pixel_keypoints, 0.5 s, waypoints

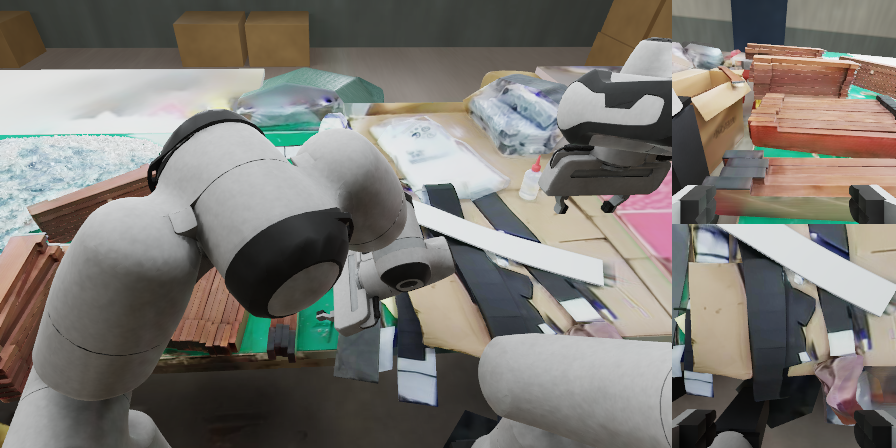R 458 -31 716, -3 78 63, 100 -2 7, 78. L -30 157 840, -88 35 32, -3 -71 70, 76. Camera 800, 1 -76 -65

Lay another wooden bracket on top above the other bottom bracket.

R778387500 L548659500492637481490703474
